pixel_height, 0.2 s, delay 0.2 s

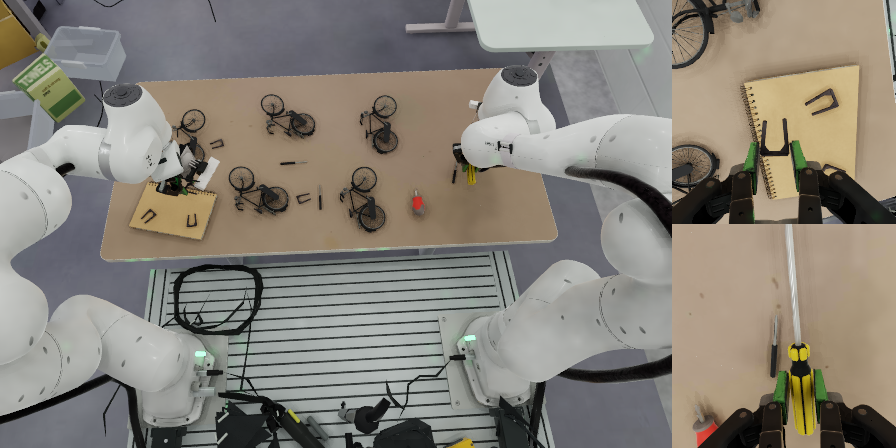R 361 972 607, 1 100 1, 100 -1 -7, 21. L -390 938 531, 0 100 0, -33 0 -94, 26. Camera 1028, 0 91 41, 100 0 0

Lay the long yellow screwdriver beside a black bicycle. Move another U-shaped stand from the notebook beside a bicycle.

R439139053499489501480 L229160089500494500474
